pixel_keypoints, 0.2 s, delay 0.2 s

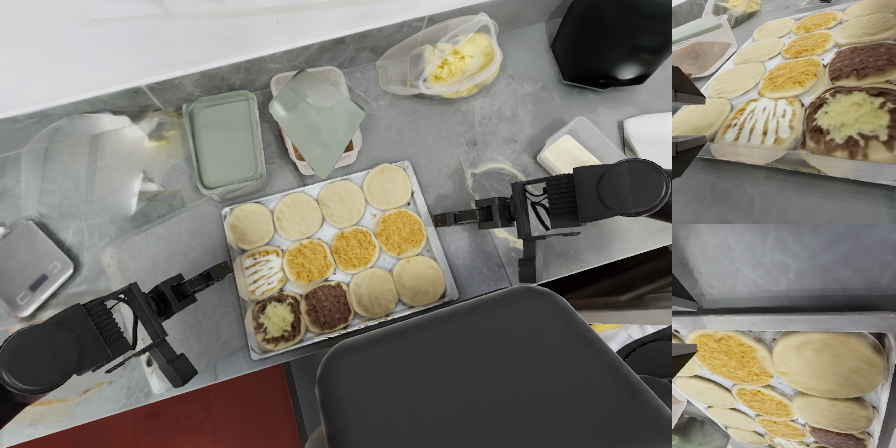R 220 -7 737, -73 12 67, -68 1 -74, 25. L -217 90 679, 57 -34 75, -64 39 66, 24. Camera 754, 0 -26 -97

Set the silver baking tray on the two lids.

R670483500613495497604495503 L330624537384589532393581541
